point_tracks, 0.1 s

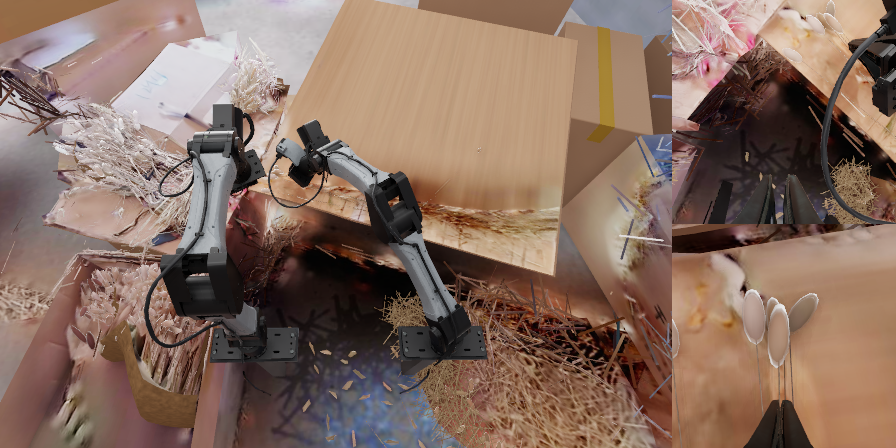R -134 -150 1131, -59 14 80, 43 -78 45, 2. L -212 -103 891, -3 12 99, 91 -42 7, 8. Camera 1455, 1 -47 -88
0: (313.2, 163.8, 1.035)
1: (290.0, 177.0, 1.126)
2: (293.5, 171.8, 1.136)
10: (234.5, 167.0, 0.771)
11: (252.2, 178.2, 0.892)
12: (241.4, 183.0, 0.890)

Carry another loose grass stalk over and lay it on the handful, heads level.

0: (309.7, 165.7, 1.038)
1: (284.9, 178.9, 1.124)
2: (287.9, 174.1, 1.133)
10: (234.5, 167.0, 0.771)
11: (252.3, 178.2, 0.892)
12: (241.3, 183.1, 0.889)
